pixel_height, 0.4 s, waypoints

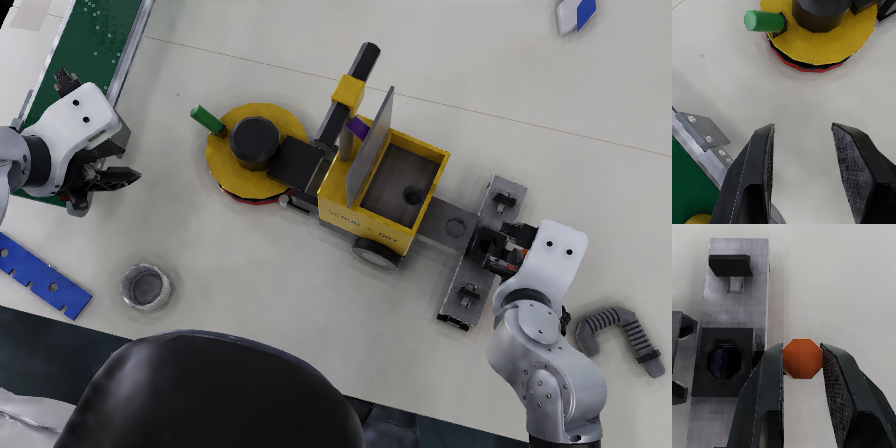R 217 700 164, 27 71 65, 92 2 -40, 19. L -227 633 255, 48 82 32, 56 -1 -83, 32. Camera 761, 0 96 28, 100 0 0

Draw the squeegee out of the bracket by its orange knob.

R529258062501501497489 L126162129500500500499
